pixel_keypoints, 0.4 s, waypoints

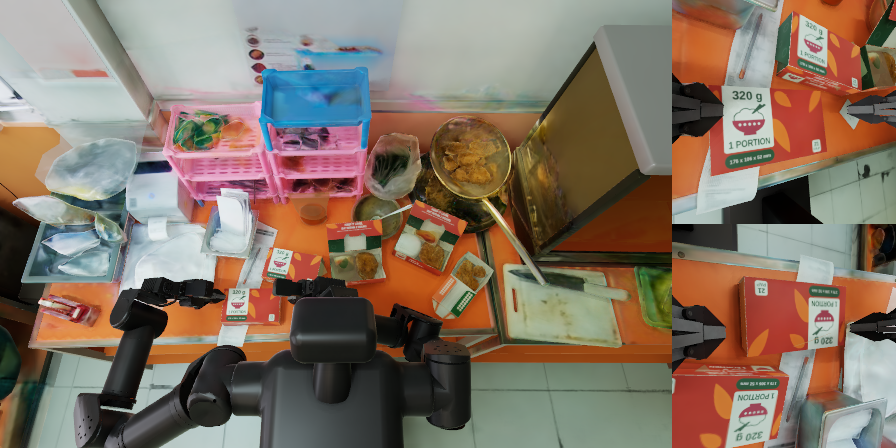R -132 229 1232, -52 26 81, 3 -95 33, 0. L -363 227 1235, 55 26 80, -3 96 -29, 0. Camera 1300, 0 -42 -91

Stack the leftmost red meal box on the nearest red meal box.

R496583508480590517481581515 L385583509409581523410572518
